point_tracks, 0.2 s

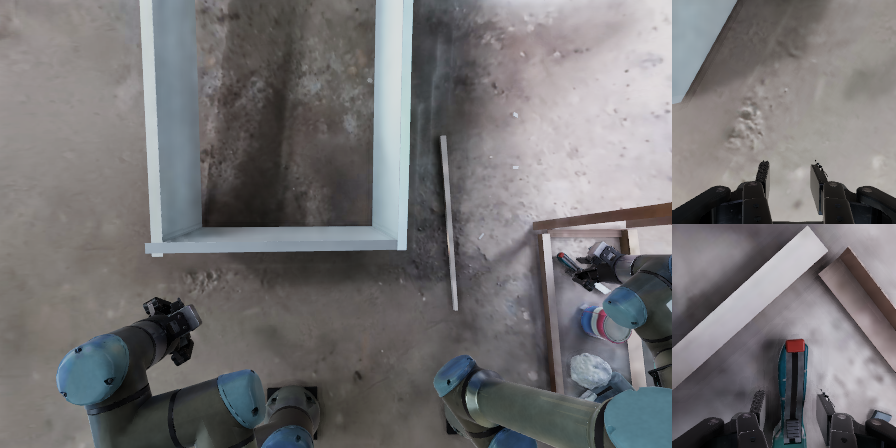R 703 126 1007, -6 8 100, 64 -76 10, 45. L -329 212 740, -6 8 99, 51 86 -4, 37. Camera 993, 6 -8 -100
0: (611.5, 269.4, 0.888)
1: (570.2, 275.9, 1.004)
2: (582.9, 258.5, 1.010)
10: (157.8, 336.2, 0.621)
11: (189.4, 334.2, 0.739)
12: (176.6, 311.3, 0.741)

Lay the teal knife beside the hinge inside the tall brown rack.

0: (614.3, 269.6, 0.879)
1: (572.2, 276.2, 0.996)
2: (585.1, 258.6, 1.002)
